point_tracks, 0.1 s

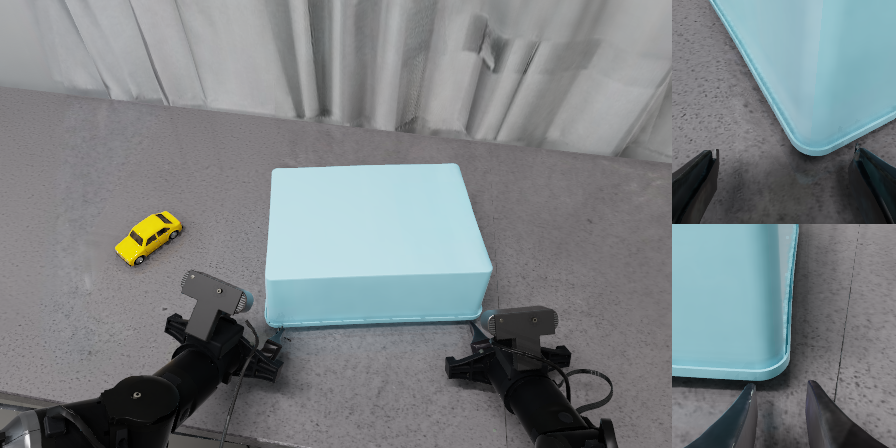R 211 150 666, -9 -37 92, 99 -8 6, 26. L -117 140 652, 29 -17 94, 91 34 -22, 74. Camera 636, 0 -62 -78
0: (523.0, 388.4, 0.555)
1: (468.7, 331.2, 0.664)
2: (500.5, 328.1, 0.667)
10: (204.1, 363.9, 0.539)
11: (282.1, 338.2, 0.642)
12: (223.1, 312.1, 0.662)

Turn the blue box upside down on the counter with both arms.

0: (528.5, 387.8, 0.545)
1: (471.4, 339.8, 0.659)
2: (503.0, 336.5, 0.663)
10: (201.4, 372.2, 0.537)
11: (280.2, 350.7, 0.640)
12: (220.7, 324.5, 0.663)
